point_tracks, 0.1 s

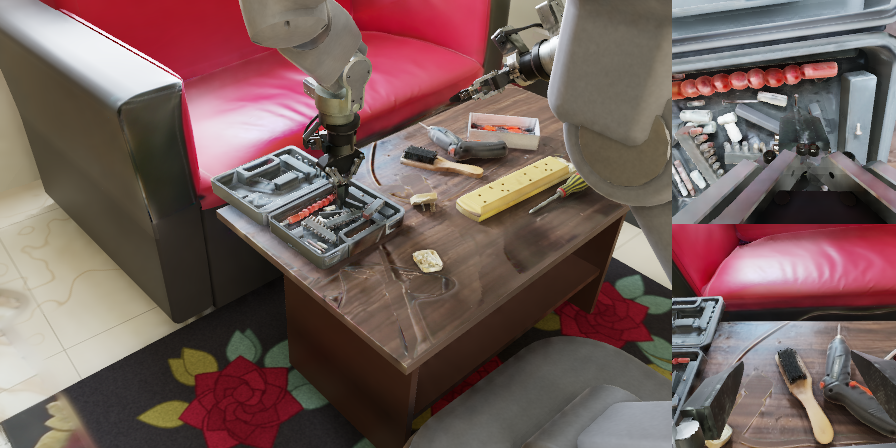R 249 -255 1210, -60 14 79, 67 -45 59, 88. L 9 -35 1214, 0 80 60, 82 -35 46, 1. Camera 705, 0 -80 -59
0: (515.8, 72.3, 1.115)
1: (448.8, 101.8, 1.178)
2: (479.7, 83.7, 1.242)
10: (340.5, 152.5, 1.142)
11: (344.9, 204.4, 1.219)
12: (336.2, 208.0, 1.209)

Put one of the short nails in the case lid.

10: (341.3, 153.1, 1.142)
11: (345.4, 205.1, 1.218)
12: (336.9, 208.5, 1.209)
